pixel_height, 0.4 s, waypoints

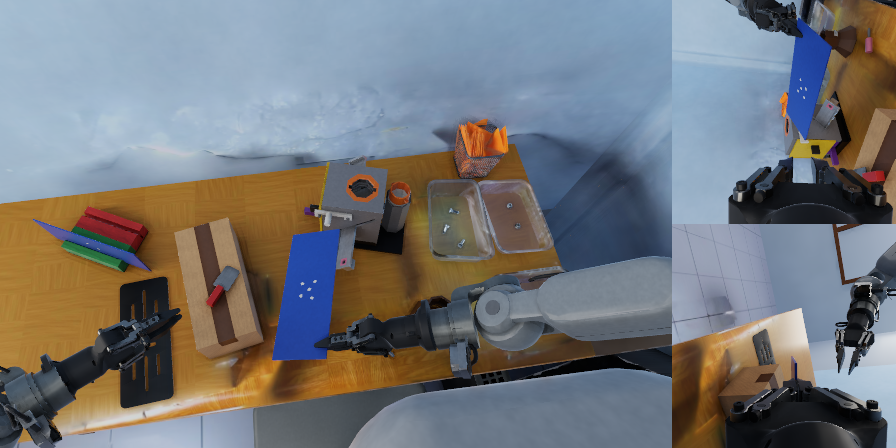R -28 767 153, -93 35 -7, -36 -92 15, 3. L -266 737 195, 75 26 60, -15 96 -22, 22. Camera 990, 0 90 44, 100 0 0

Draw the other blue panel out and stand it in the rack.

R262333250495500545497 L185322263502502492501
